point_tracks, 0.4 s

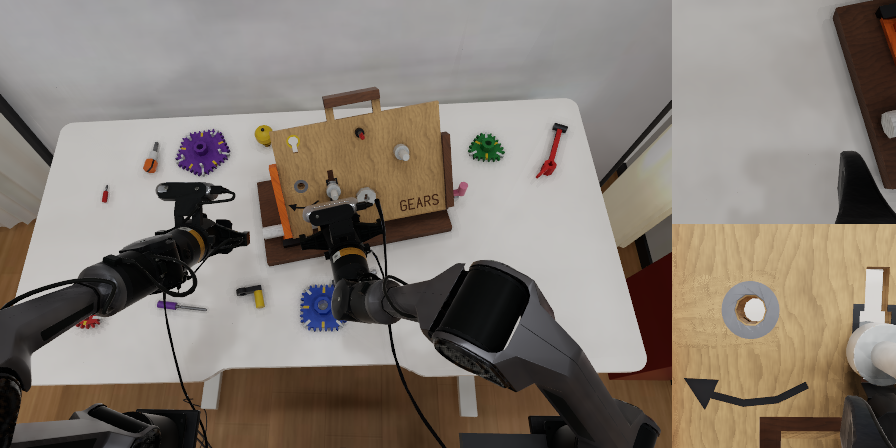R 0 -28 838, -14 -63 76, 98 -20 2, 16. L -202 8 785, 8 -18 98, 100 1 -8, 30. Camera 873, -6 -41 -91
0: (346.7, 253.4, 0.746)
1: (326.5, 210.7, 0.838)
2: (346.0, 206.7, 0.838)
10: (190.3, 244.3, 0.668)
11: (231.9, 229.0, 0.784)
12: (203.5, 228.6, 0.787)

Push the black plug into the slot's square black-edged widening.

0: (345.9, 243.2, 0.737)
1: (330.0, 200.3, 0.829)
2: (340.8, 198.2, 0.829)
10: (190.2, 244.3, 0.668)
11: (232.1, 229.0, 0.783)
12: (203.3, 228.6, 0.787)
